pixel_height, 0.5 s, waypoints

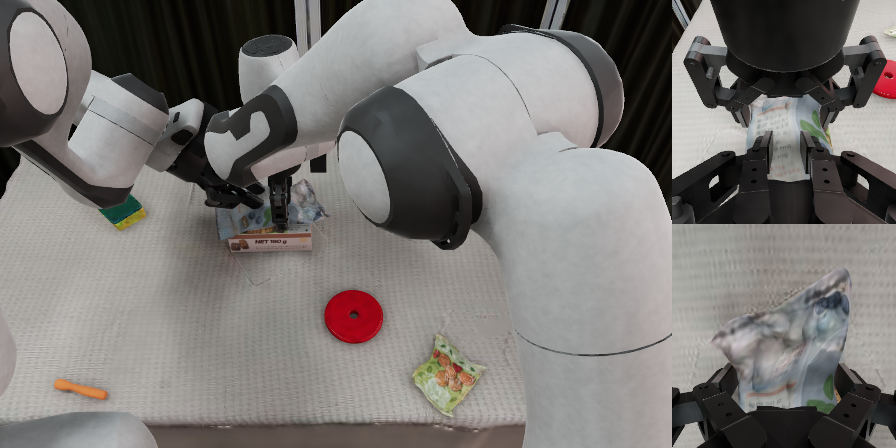R -92 774 673, 0 100 0, 1 0 -100, 85. L -143 737 671, 72 69 1, 1 0 -100, 25. Camera 837, 0 77 63, 100 0 0

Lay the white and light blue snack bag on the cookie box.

R285188114500499500500 L252193101500500500499
